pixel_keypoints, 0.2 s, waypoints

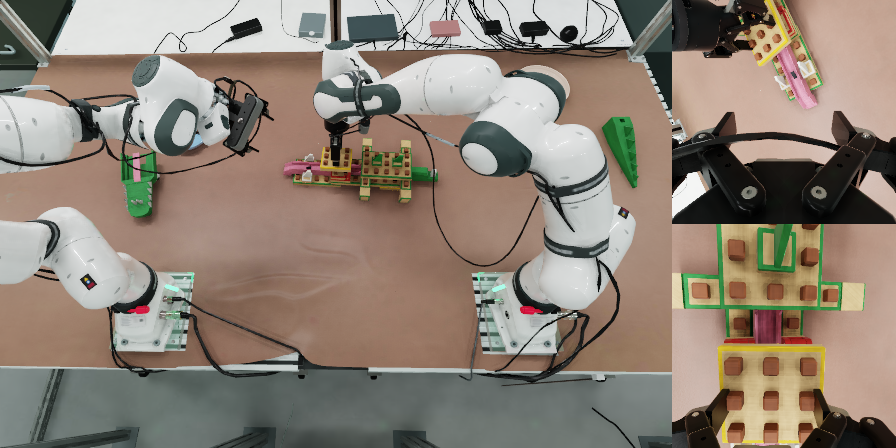R 2 -214 1188, 0 63 78, -8 78 -62, 78. L -191 -237 1001, 46 14 88, -45 89 10, 88. Camera 1087, -2 -42 -91

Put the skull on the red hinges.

R501361496502394489500413514 L398342500419397500439338500
